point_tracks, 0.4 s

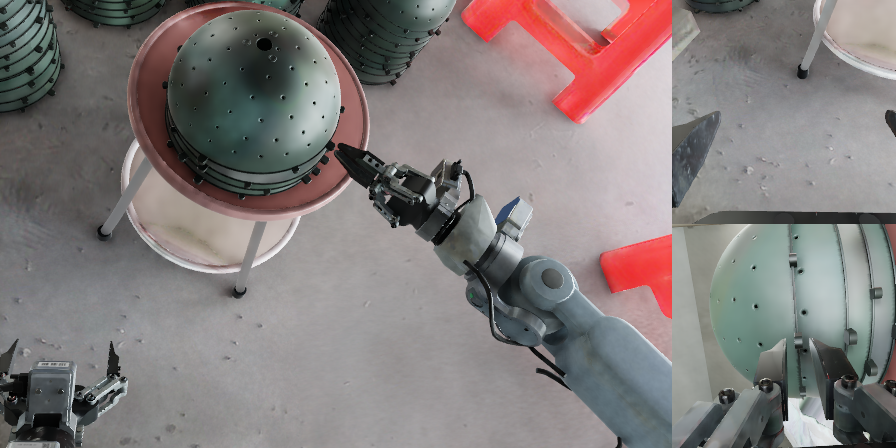R 10 -87 761, -81 -59 1, -27 38 88, 17. L -325 141 746, -21 -56 80, 95 8 31, 101. Camera 1028, 33 -34 -88
0: (423.1, 210.7, 0.760)
1: (348.3, 145.9, 0.745)
2: (339.9, 160.4, 0.778)
10: (50.0, 422.9, 0.650)
11: (119.0, 342.5, 0.764)
12: (9.8, 339.9, 0.727)

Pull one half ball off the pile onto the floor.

0: (415.7, 204.0, 0.760)
1: (339.6, 141.1, 0.747)
2: (333.5, 151.8, 0.771)
